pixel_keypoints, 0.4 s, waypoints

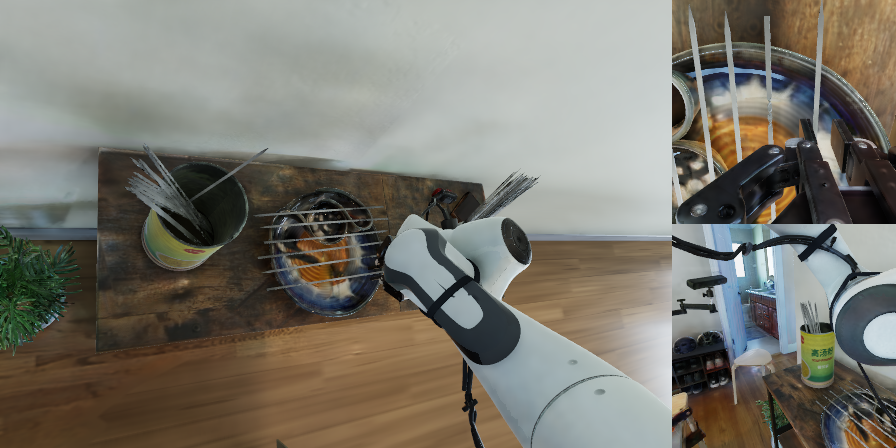R 85 103 842, -49 22 84, 16 97 -17, 19. Camera 769, 49 -23 -84

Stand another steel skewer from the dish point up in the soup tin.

R575558517537556515541586513
